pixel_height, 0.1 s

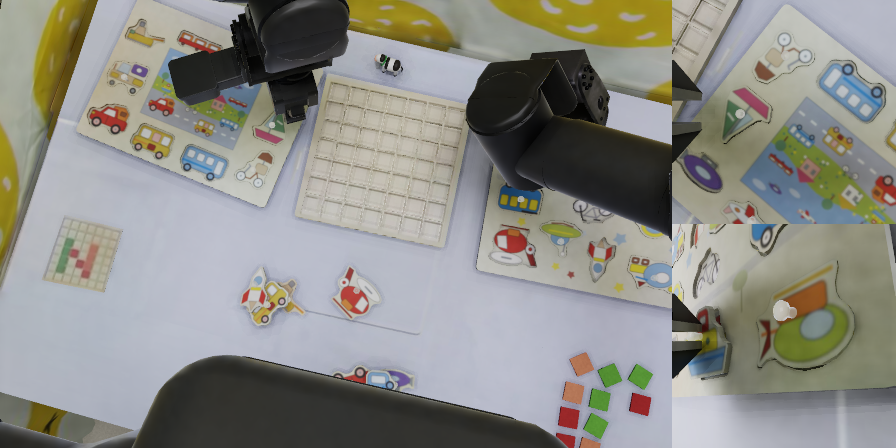R 368 785 211, 61 74 -27, 35 5 94, 7. L -61 748 281, -4 100 -2, -28 1 96, 17. Camera 821, 0 99 16, 100 0 0

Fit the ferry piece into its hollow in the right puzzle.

R597163034502500502493 L291106073500500500501
